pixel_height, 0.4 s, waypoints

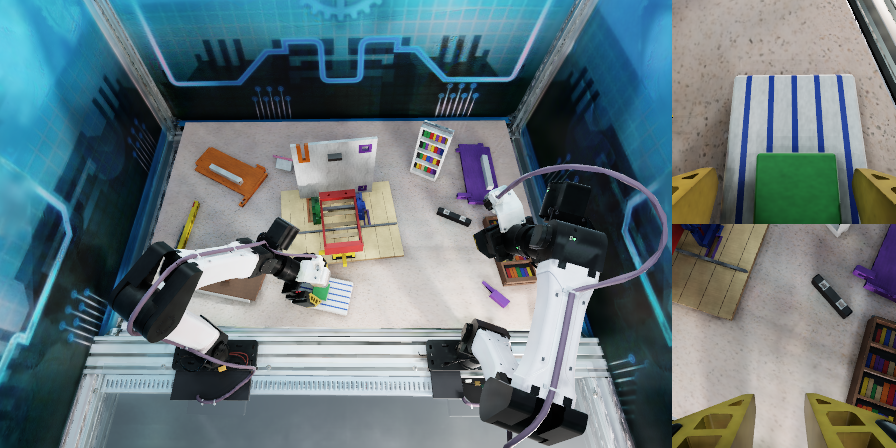R 299 688 349, -24 81 53, 91 0 42, 22. L -59 903 316, 70 70 -15, -22 1 -97, 68. Camera 942, -2 88 48, 100 2 0

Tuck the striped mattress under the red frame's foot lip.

R487235254500501500501 L321290028499498501501
